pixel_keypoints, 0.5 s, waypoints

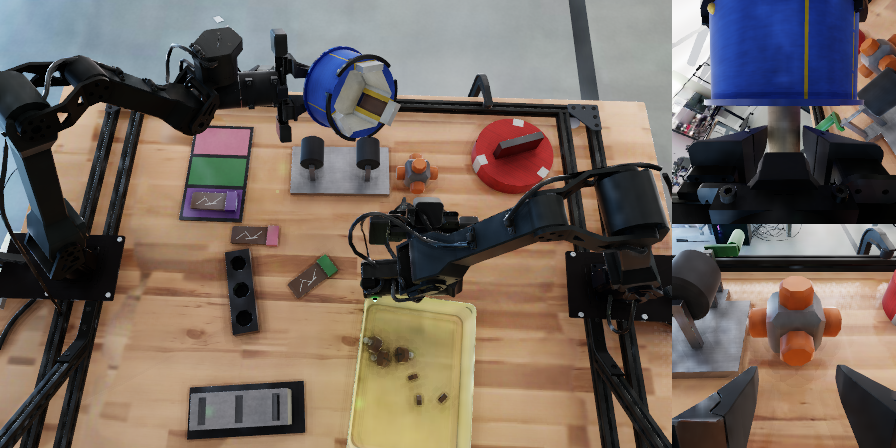R 148 -36 879, 4 -66 75, 100 2 -3, 44. L -20 -238 843, 97 -13 21, -1 85 53, 30. Camera 863, -1 -37 -93

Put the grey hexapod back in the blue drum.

R589540500565470500599471500 L422290528491305495492291508
